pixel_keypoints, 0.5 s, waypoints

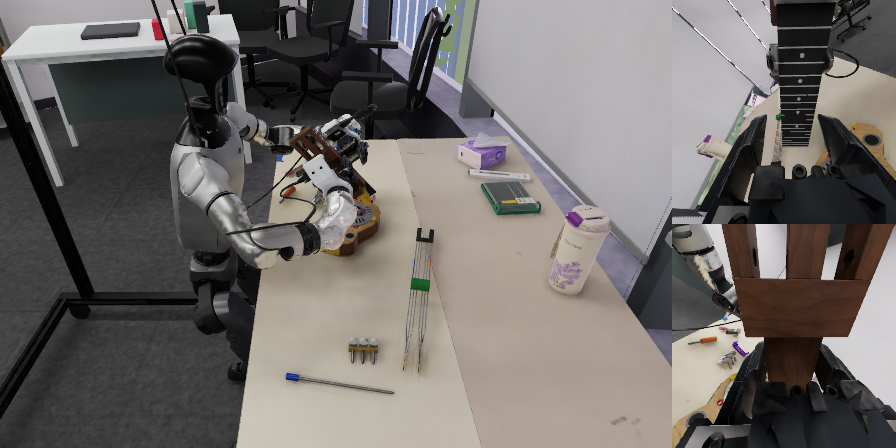R 1 -136 1097, -4 -69 72, 79 -47 -40, 44. L 38 -130 1143, 6 70 -71, -78 48 40, 57. Camera 768, 0 -81 -59

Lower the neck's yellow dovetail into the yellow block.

R503458498492413494508396499 L513375495501432497530405493
